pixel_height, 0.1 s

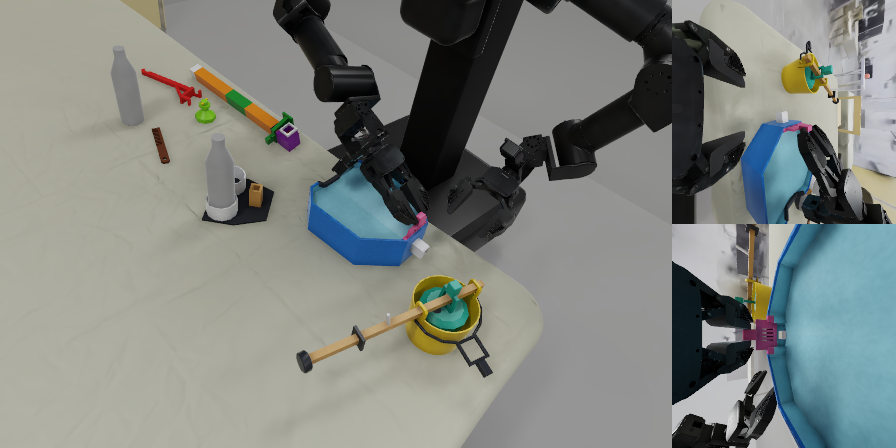R 272 732 745, 64 52 -57, 67 0 75, 22. L 400 802 790, -62 57 -54, -66 0 75, 81. Camera 865, 9 72 69, 99 -13 0

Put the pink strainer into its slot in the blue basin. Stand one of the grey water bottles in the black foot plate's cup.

R416218124500500500478 L461228063500500500499
